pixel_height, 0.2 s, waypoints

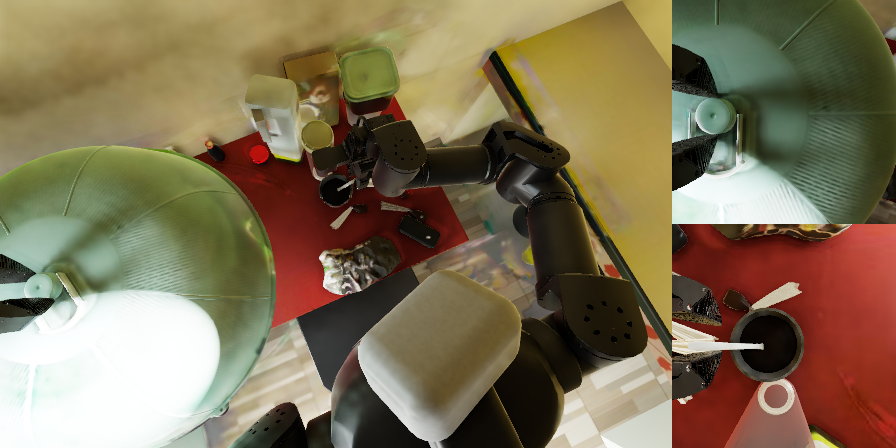R 50 838 289, -11 99 -4, -36 -1 93, 26. L -381 413 -5, 3 100 2, 66 -1 -75, 37. Camera 958, 0 98 19, 100 0 0

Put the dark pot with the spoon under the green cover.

R354181119500500500501 L035290546500500501463
